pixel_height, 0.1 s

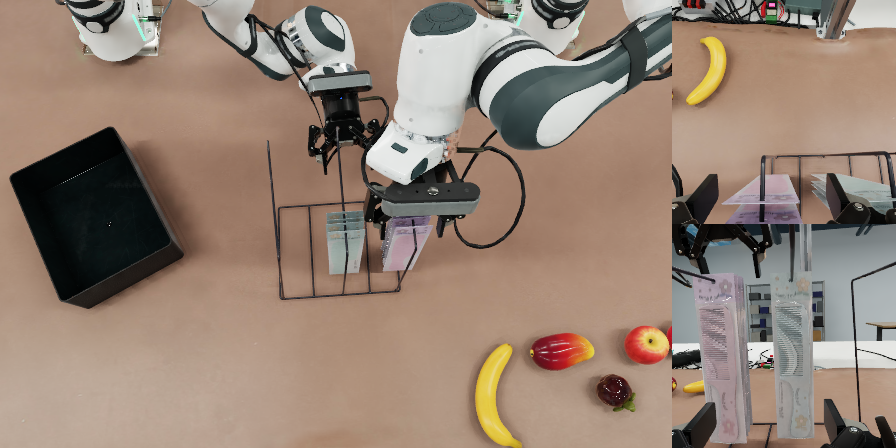R 18 898 434, 11 1 -99, -99 1 -11, 89. L 111 761 255, -1 91 -41, -100 -3 -4, 89. Camera 1052, -1 94 34, 100 1 0

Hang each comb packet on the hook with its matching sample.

R337138165500502501501 L421210352499499498501
